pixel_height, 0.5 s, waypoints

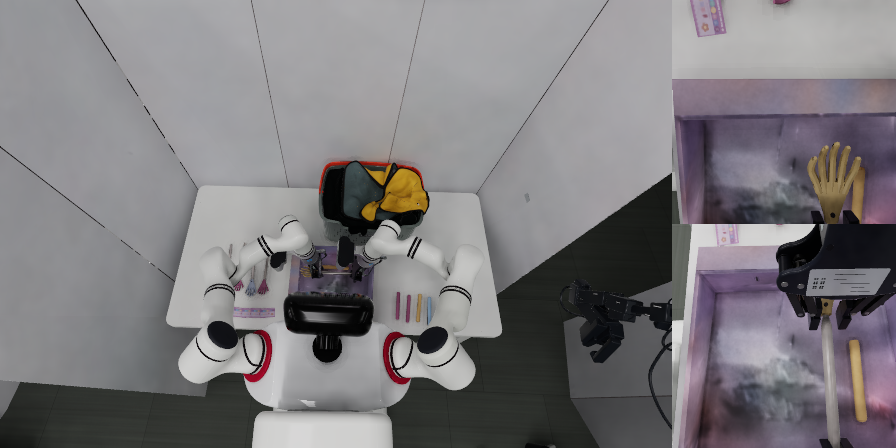R 64 1181 419, -24 97 0, 4 1 100, 8. L -49 1177 425, 20 98 -1, 4 0 100, 19. Camera 1292, 0 89 46, 100 0 0

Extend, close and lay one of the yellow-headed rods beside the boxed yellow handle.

R354269103511500499492 L307277134499499499524
